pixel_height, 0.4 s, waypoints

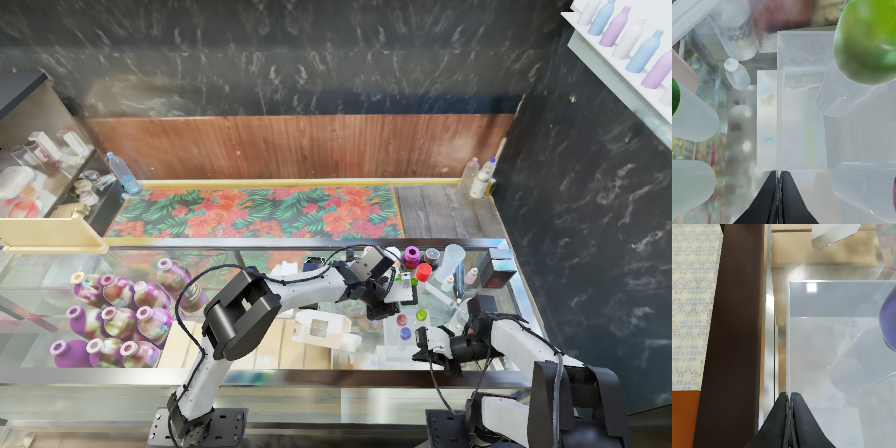R 187 818 247, -76 65 3, 4 0 100, 2. L 149 820 372, 64 77 -2, -3 0 -100, 2. Camera 859, -1 78 63, 100 1 0

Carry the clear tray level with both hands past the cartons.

R419355068500500500498 L396306065500500500498
